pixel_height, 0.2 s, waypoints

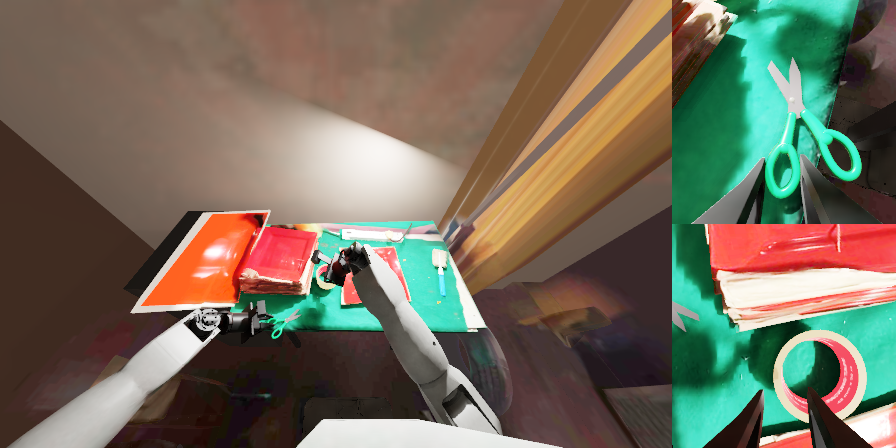R -35 652 348, -48 86 14, 27 0 96, 33. L -237 728 213, 67 71 23, 33 0 -94, 26. Base. Camera 742, 0 72 69, 100 1 0

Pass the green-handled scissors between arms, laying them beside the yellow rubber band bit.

R328277090500500500501 L269320035499500500474 B500500500
